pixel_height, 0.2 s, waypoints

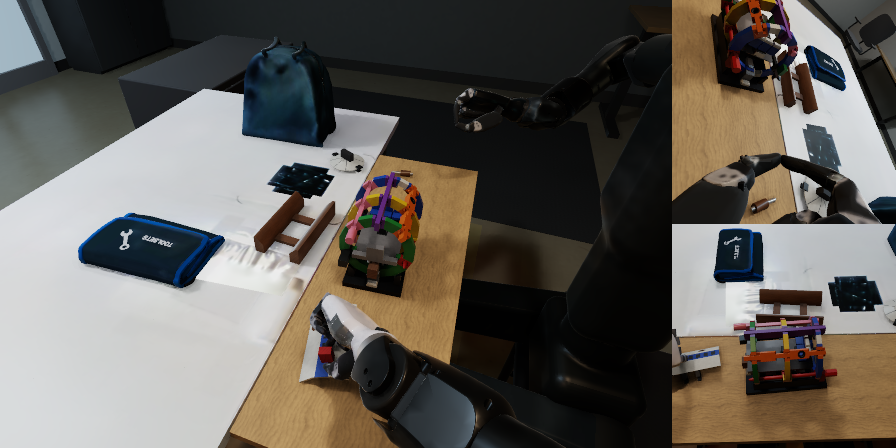R 266 387 827, -79 45 -43, -61 -68 40, 0, tips 10 99 174, 10 121 182, -6 89 119, -24 94 123, -44 99 121. L -15 535 336, -57 82 7, 12 0 99, 27, tips -14 100 176, -12 151 179, 3 103 116, 23 104 115, 41 111 118. Camera 570, 0 63 77, 100 0 0

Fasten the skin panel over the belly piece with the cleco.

R455124182499500500500r500500500 L327355034500501500473t500506499i500492498
